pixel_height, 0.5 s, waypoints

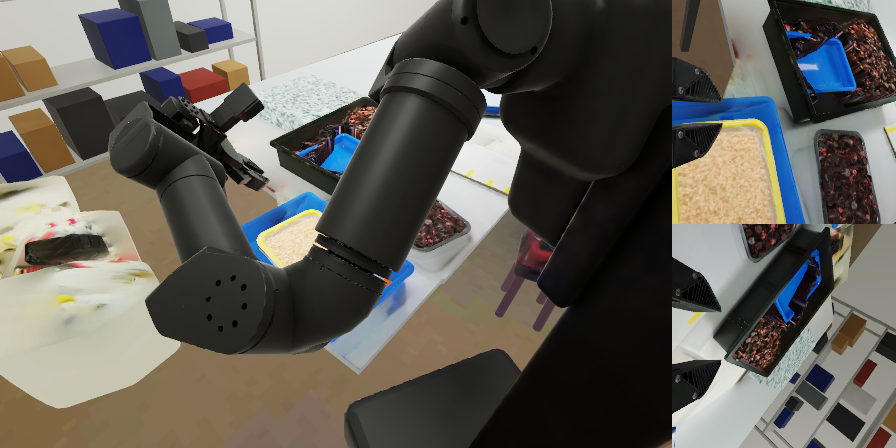R 507 410 866, -79 32 53, 32 -52 79, 45. L -155 441 626, 37 74 56, 56 31 -77, 21. Camera 657, 0 67 74, 100 0 0

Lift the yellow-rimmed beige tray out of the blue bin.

R513121245541459491499 L270195193492559534499
